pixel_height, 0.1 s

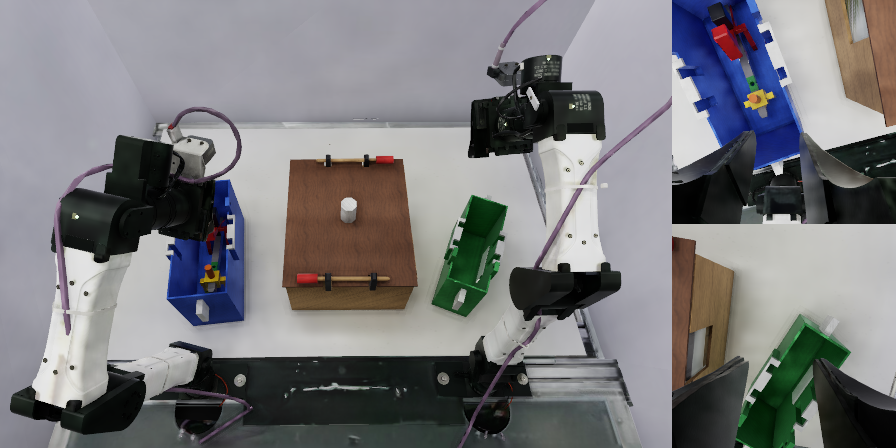R 296 609 537, -12 78 62, 99 2 16, 47. L -238 614 370, 16 78 61, 97 0 -25, 35. Camera 944, 0 86 51, 100 0 0

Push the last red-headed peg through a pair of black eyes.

R494148329501517497501 L200222330500500500501
